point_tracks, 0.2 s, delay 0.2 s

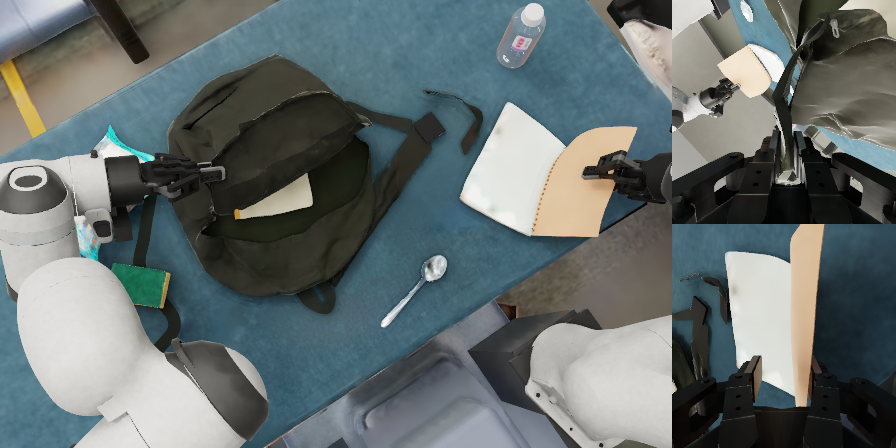R 441 -75 1080, -49 -4 87, 77 45 46, 36. L -197 -82 1017, 92 -14 37, -38 -49 78, 11. Camera 1181, 0 -19 -98
0: (668.0, 177.1, 0.975)
1: (590.5, 171.0, 1.067)
2: (610.0, 187.0, 1.092)
10: (131.7, 180.2, 0.973)
11: (208.5, 167.4, 1.029)
12: (213.1, 175.9, 1.005)

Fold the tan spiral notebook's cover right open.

0: (678.2, 182.1, 0.984)
1: (599.8, 174.7, 1.073)
2: (618.4, 190.2, 1.100)
10: (131.6, 180.2, 0.973)
11: (209.3, 168.9, 1.025)
12: (212.2, 174.4, 1.009)
